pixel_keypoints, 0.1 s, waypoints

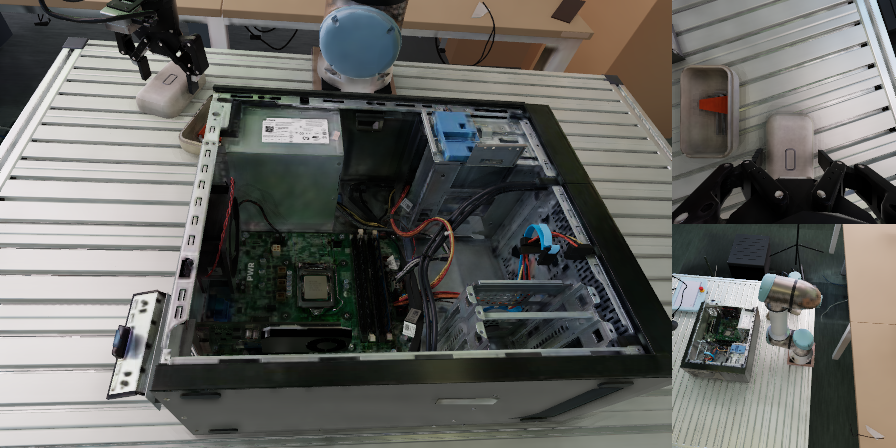R -297 -250 733, -10 60 80, -96 -28 8, 88. Camera 484, 10 -60 -80

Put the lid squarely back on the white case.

R320199504365308504310286504
